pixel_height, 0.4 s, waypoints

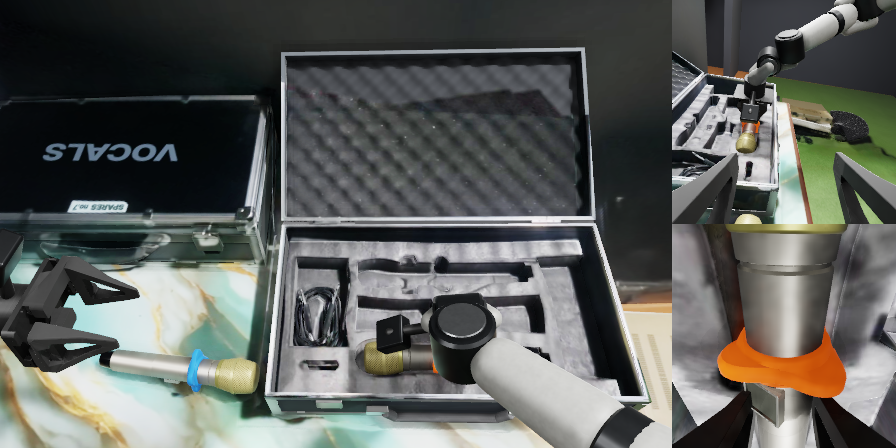R 151 735 273, 18 98 0, 3 0 100, 34. L -254 520 241, 100 4 -7, -6 -18 -98, 61. Camera 785, -3 83 56, 100 4 0

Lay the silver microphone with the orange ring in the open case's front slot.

R463356050499500500515 L118317266500500500501
